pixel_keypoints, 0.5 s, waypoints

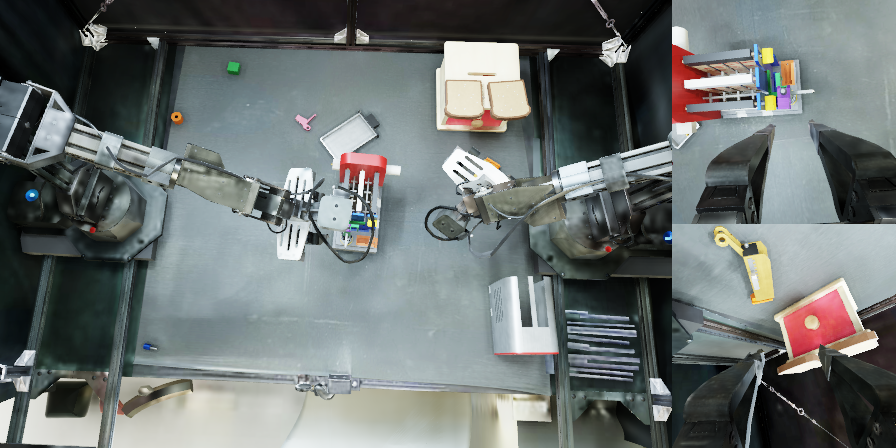R 280 -109 961, 22 -35 91, -79 -61 -5, 47. L -21 3 918, 51 20 84, -13 98 -16, 29. Camera 1035, -1 -26 -97

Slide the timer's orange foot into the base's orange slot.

R660401584665431578635403591 L449480499487524499490480500
